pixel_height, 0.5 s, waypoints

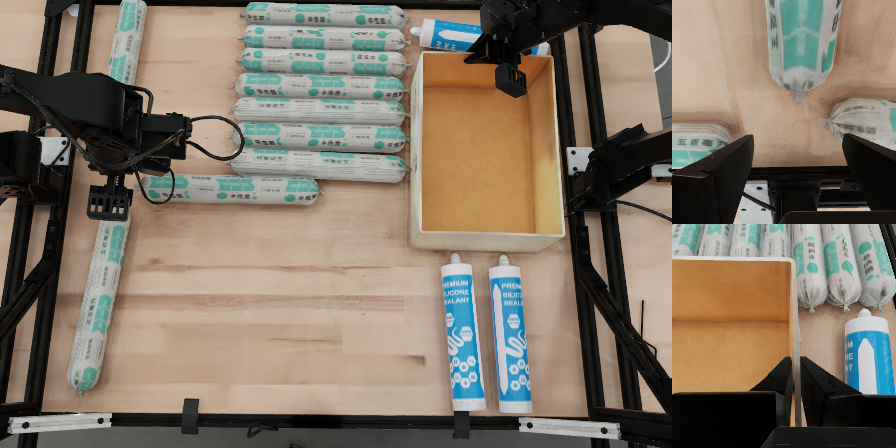R 225 813 494, -63 78 3, 4 -1 100, 3. L -335 848 301, -24 97 0, -2 0 -100, 59. Camera 915, 1 97 25, 100 -1 0

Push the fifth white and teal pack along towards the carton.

R470057102500500500497 L124179044500500500441
